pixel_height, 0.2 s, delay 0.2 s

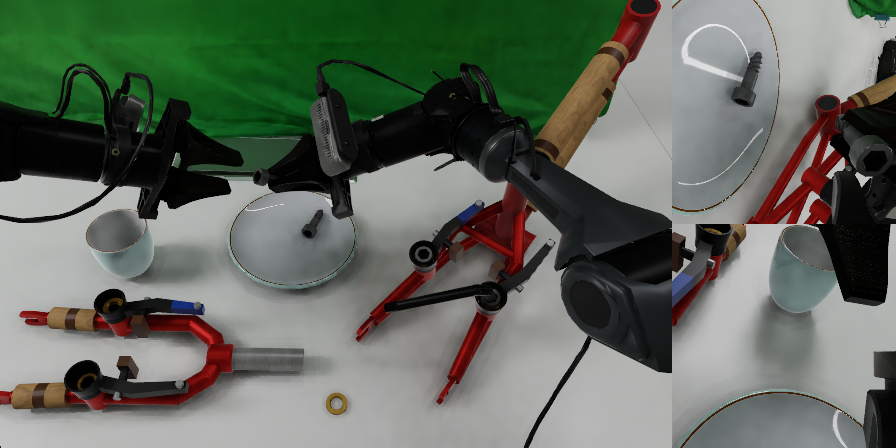R -56 407 435, -89 45 -3, -20 -34 92, 11. L -115 379 415, 83 45 33, 41 -89 19, 36. Camera 536, 3 75 67, 100 -3 0

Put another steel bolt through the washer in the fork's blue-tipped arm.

R279178129500500500489 L253173145497504504501
